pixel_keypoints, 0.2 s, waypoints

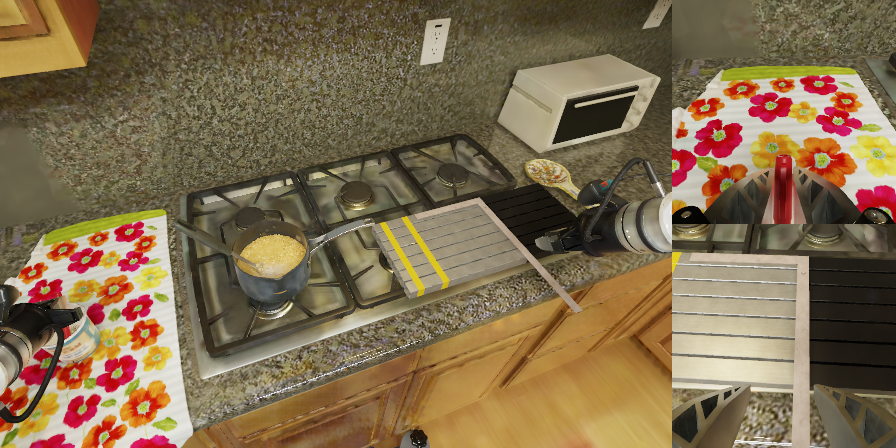R 400 27 701, -24 14 96, 93 -27 27, 38. L -505 136 678, -26 -24 94, 96 -20 21, 11. Camera 684, 0 -69 -72

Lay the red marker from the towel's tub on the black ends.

R772500485698522483718508485 L175641460221590466206594468
